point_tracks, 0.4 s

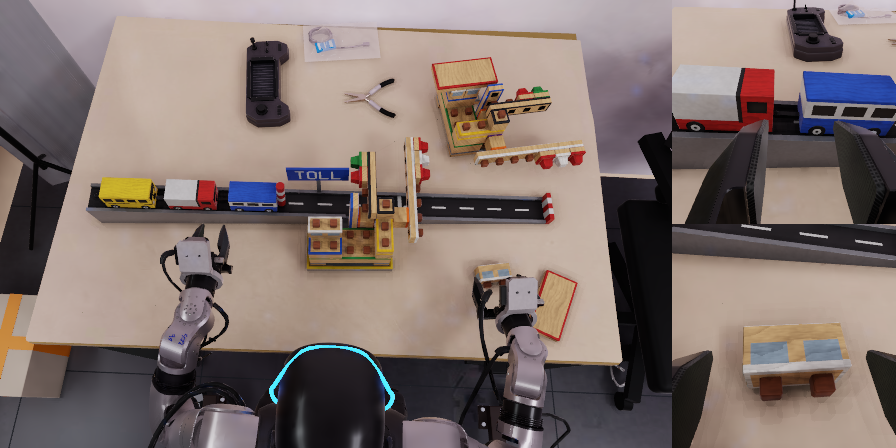R 314 110 954, -5 -64 77, 100 -6 1, 81. L -223 11 891, 3 -82 57, 100 3 -1, 35. Camera 985, 0 -34 -94
0: (518.7, 330.6, 0.862)
1: (472.2, 282.3, 0.953)
2: (523.8, 279.1, 0.955)
10: (200.1, 289.6, 0.822)
11: (227.8, 230.7, 0.891)
12: (197.5, 229.7, 0.891)

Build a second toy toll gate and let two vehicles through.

0: (526.3, 333.4, 0.860)
1: (475.6, 286.5, 0.950)
2: (527.1, 280.8, 0.955)
10: (200.3, 289.6, 0.823)
11: (228.3, 230.7, 0.891)
12: (197.4, 229.8, 0.892)
